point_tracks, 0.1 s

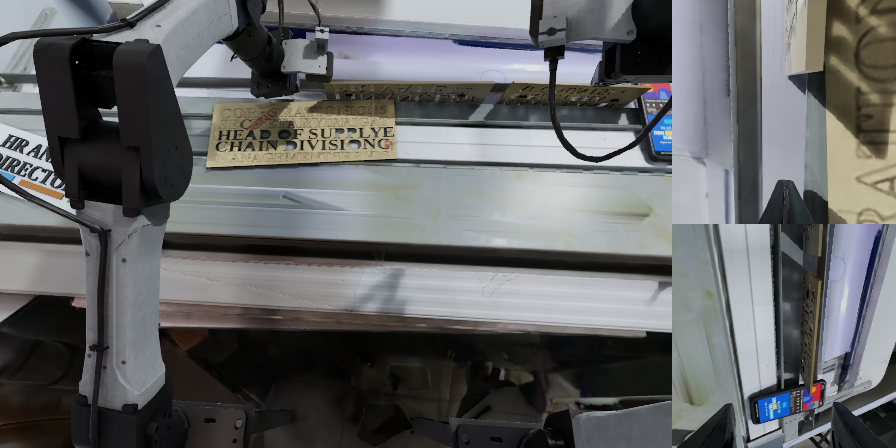R 283 -176 410, 12 -1 99, 4 -100 -2, 47. L -75 -244 694, 33 13 93, -3 99 -13, 0. Camera 551, -4 -42 -91
0: (696.0, -9.1, 0.291)
1: (603.1, 89.4, 0.411)
2: (606.5, 24.9, 0.409)
10: (259.0, 50.3, 0.582)
11: (293.7, 92.3, 0.692)
12: (294.1, 81.6, 0.695)

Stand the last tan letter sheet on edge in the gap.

0: (696.1, -7.6, 0.290)
1: (602.7, 91.0, 0.410)
2: (606.2, 26.4, 0.409)
10: (264.8, 55.2, 0.594)
11: (299.2, 96.5, 0.703)
12: (300.1, 86.0, 0.706)
